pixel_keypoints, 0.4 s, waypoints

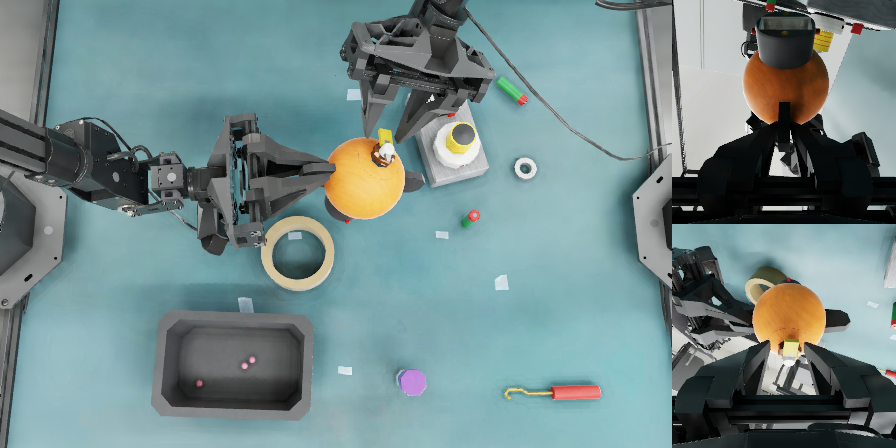R 55 -109 637, -36 63 69, 91 8 40, 33. L -24 -58 662, 100 -8 5, -10 -91 41, 10. Camera 781, 2 -20 -98

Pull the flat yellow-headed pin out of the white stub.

R601219511531353512569362509 L373436500478413497480435503
